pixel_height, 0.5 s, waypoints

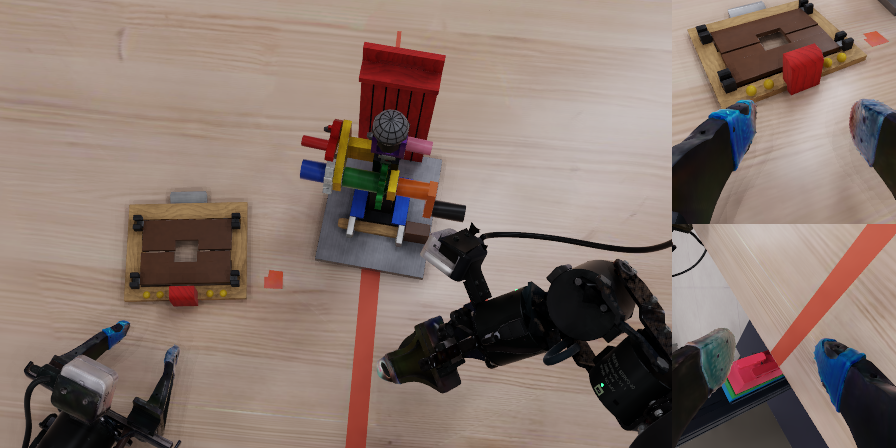R 61 822 152, -73 67 -14, 58 72 38, 44. L -187 872 184, 42 27 87, 90 0 -44, 50. Camera 909, 0 94 33, 100 0 0

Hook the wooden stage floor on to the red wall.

R402363086500500500501 L178300027500502499494
